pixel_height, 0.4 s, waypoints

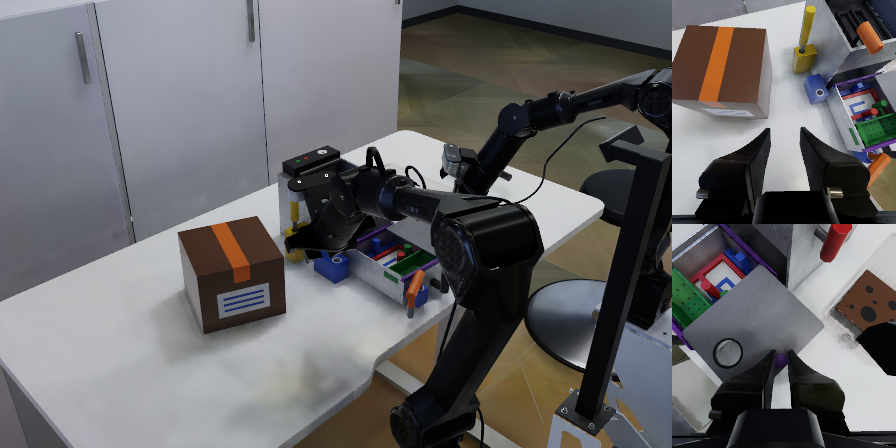R 231 681 1167, -46 89 3, 4 -1 100, 14. L -25 610 924, -26 81 52, 90 0 44, 34. Camera 762, 0 52 86, 100 0 0

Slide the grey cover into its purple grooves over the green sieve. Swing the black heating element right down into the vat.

R447217077500500500486 L320251151500500500501
